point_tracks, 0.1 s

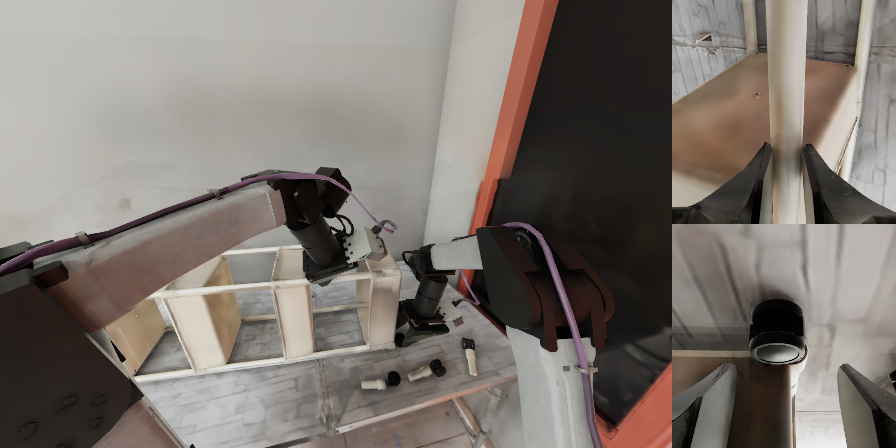R 183 301 597, -13 92 38, 15 40 -90, 54. L -24 119 480, 32 62 71, 13 72 -68, 15. Camera 557, -3 -92 -39
0: (414.4, 299.5, 0.552)
1: (397.4, 322.9, 0.631)
2: (409.0, 346.0, 0.564)
10: (301.6, 248.5, 0.394)
11: (325.9, 285.4, 0.468)
12: (324.4, 271.2, 0.492)

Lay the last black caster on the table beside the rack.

0: (411.5, 308.0, 0.562)
1: (394.4, 328.5, 0.644)
2: (404.7, 352.5, 0.578)
10: (301.6, 248.4, 0.394)
11: (325.6, 282.1, 0.473)
12: (324.7, 274.1, 0.486)
